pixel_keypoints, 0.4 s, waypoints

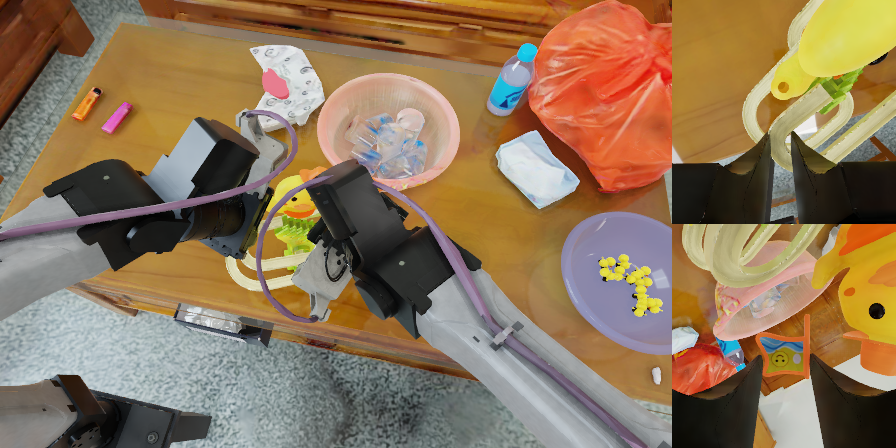R 42 -44 583, -11 -29 95, -80 -54 -26, 41. L -128 14 600, 27 -4 96, 86 47 -22, 17. Camera 705, 0 -43 -90

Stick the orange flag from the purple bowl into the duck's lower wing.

R545488497542467495513435498 L363523501420522501404507499
